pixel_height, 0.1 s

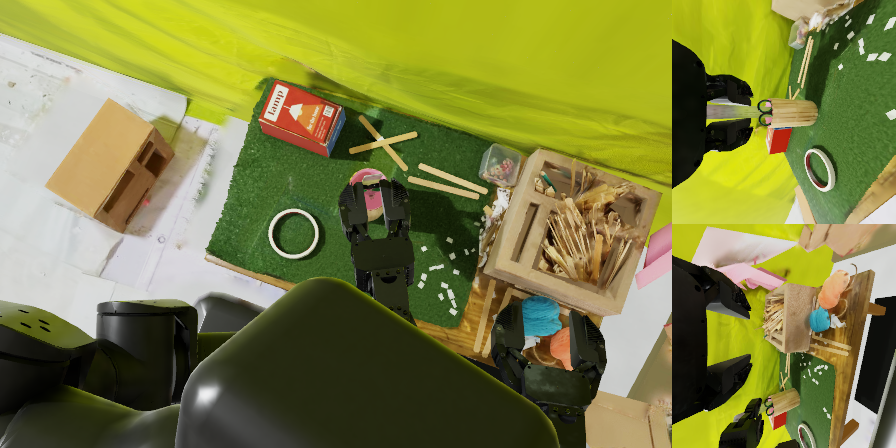R 280 1007 29, 14 58 80, -99 0 17, 67. L 49 1054 204, -9 50 86, -99 1 -11, 24. Camera 1212, 0 99 14, 100 0 0

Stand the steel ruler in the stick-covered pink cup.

R545308205500500500501 L371188157500500500491
